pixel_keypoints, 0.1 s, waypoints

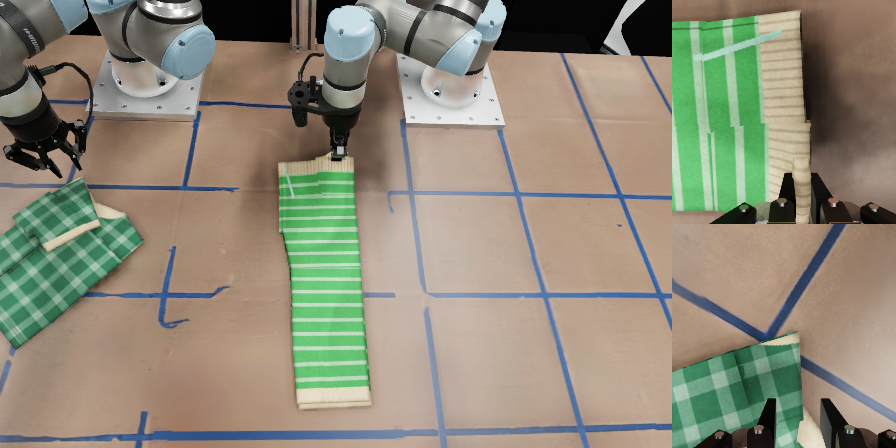R -514 -108 855, -6 50 86, 84 -44 32, 32. L 1 -149 961, -7 49 87, -3 -87 49, 12. Camera 810, 7 -50 -86

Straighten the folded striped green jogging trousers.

R201351500222423501246409499 L507310459501369461502379466
